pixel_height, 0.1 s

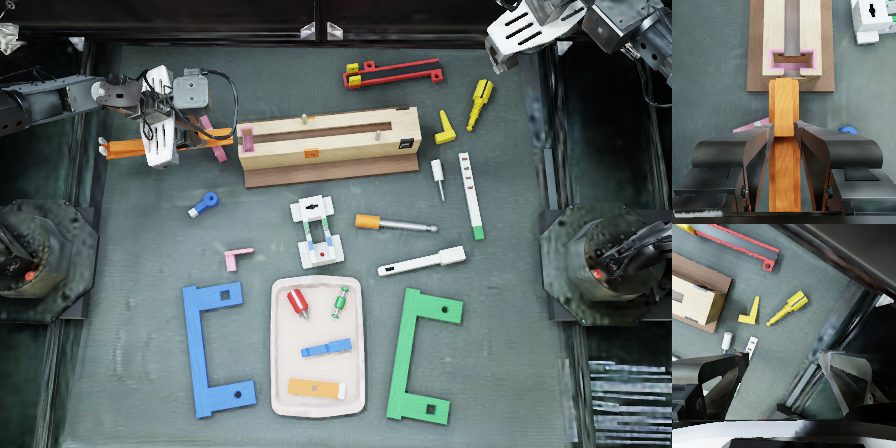R 274 766 453, -4 99 10, 86 -2 50, 61. L -211 900 380, 51 86 8, 12 2 -99, 16. Camera 993, 1 97 25, 100 -1 0

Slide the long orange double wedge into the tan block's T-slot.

R518055227500500500500 L200141084499500503484
